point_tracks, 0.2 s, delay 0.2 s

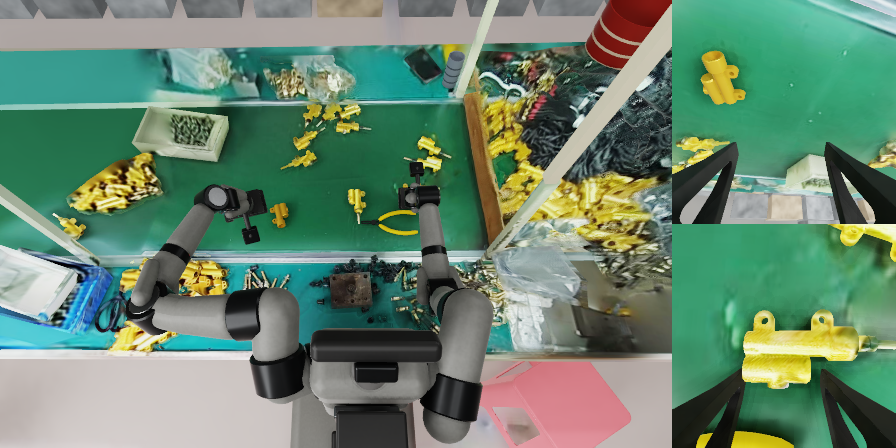R 251 -87 1374, -2 -6 100, 100 -5 2, 62. L -263 -44 1221, -10 11 99, -96 25 -12, 72. Camera 1196, -1 -46 -89
0: (419.7, 197.6, 1.255)
1: (399.4, 198.4, 1.374)
2: (423.9, 197.2, 1.375)
10: (241.7, 202.7, 1.102)
11: (231.3, 213.0, 1.215)
12: (262.2, 205.3, 1.226)

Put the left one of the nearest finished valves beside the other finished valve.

0: (419.4, 196.7, 1.254)
1: (398.7, 197.3, 1.372)
2: (423.4, 196.1, 1.374)
10: (241.7, 202.7, 1.102)
11: (231.2, 213.0, 1.215)
12: (262.3, 205.2, 1.226)
